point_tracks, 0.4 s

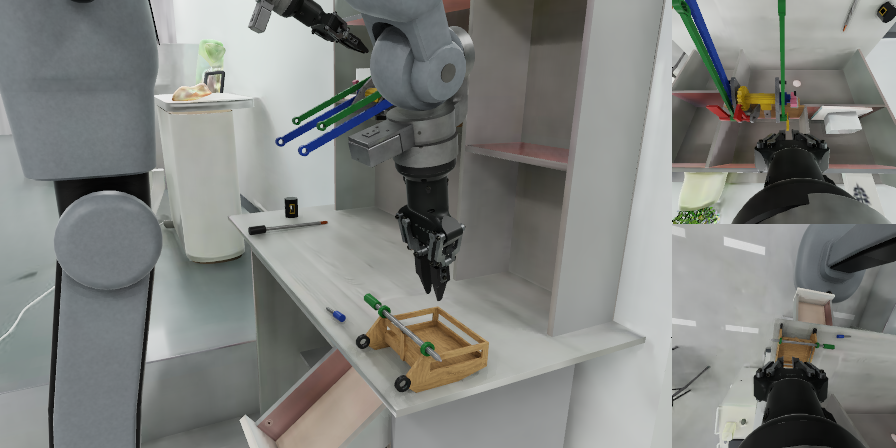R 128 88 668, 14 88 46, -52 -33 79, 20. L 57 -376 1096, 80 38 47, -40 -26 88, 16. Camera 410, 0 -96 -28
0: (428.2, 209.7, 0.613)
1: (443.4, 297.4, 0.652)
2: (423.3, 284.2, 0.684)
10: (317.3, 18.7, 1.039)
11: (358.8, 50.6, 1.112)
12: (366.1, 49.8, 1.081)

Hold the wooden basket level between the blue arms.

0: (404.1, 240.8, 0.613)
1: (425.6, 328.2, 0.646)
2: (408.6, 314.7, 0.678)
